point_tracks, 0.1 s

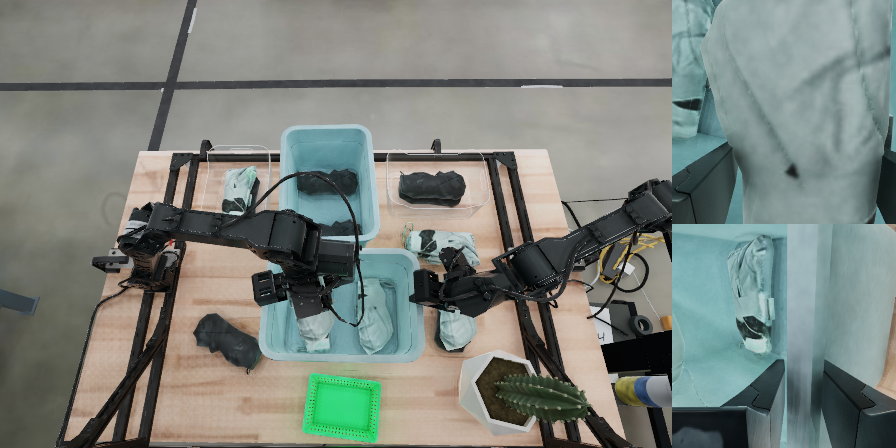R 166 156 762, -67 28 68, 74 29 61, 16. L -56 139 760, 8 53 85, -97 24 -6, 61. Camera 934, -1 -41 -91
0: (471.1, 291.0, 0.679)
1: (411.7, 298.6, 0.751)
2: (422.2, 301.6, 0.772)
10: (299.0, 266.5, 0.659)
11: (289.4, 296.9, 0.758)
12: (327.8, 286.8, 0.763)

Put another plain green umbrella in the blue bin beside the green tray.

0: (471.1, 291.0, 0.679)
1: (414.0, 299.3, 0.756)
2: (420.0, 300.9, 0.768)
10: (306.2, 268.2, 0.669)
11: (304.5, 295.3, 0.769)
12: (323.6, 290.9, 0.771)
